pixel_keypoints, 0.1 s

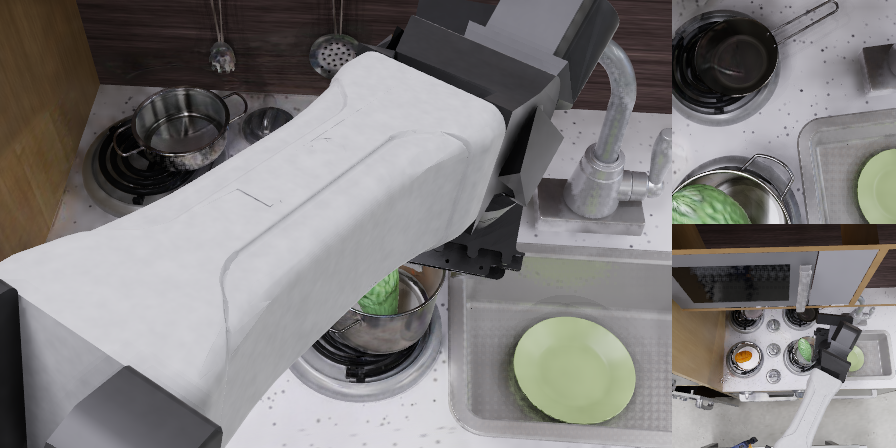R 70 28 603, 5 10 99, 98 19 -7, 20. Camera 607, 0 -61 -80

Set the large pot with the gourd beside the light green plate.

R616578576576575562636593561
